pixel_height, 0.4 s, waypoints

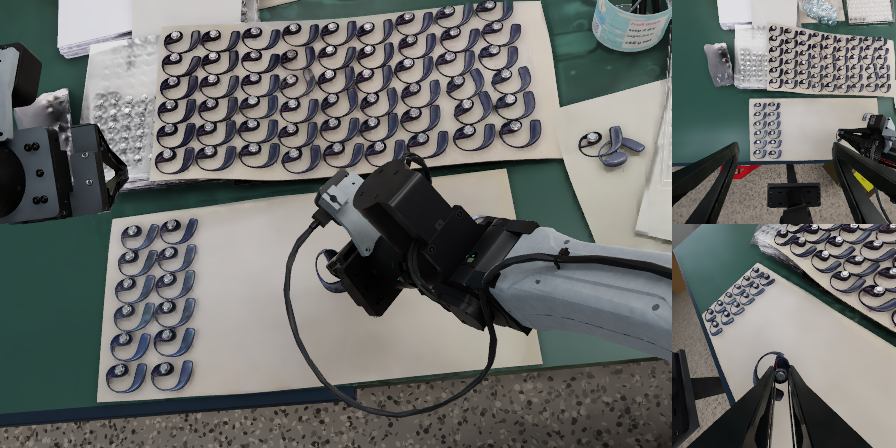R -123 645 239, -71 66 25, 55 29 78, 17. L -324 421 250, 0 88 47, 100 -2 4, 98. Camera 732, -18 90 40, 98 20 0

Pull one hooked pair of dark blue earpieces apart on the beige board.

R284309054485505455496 L063179311
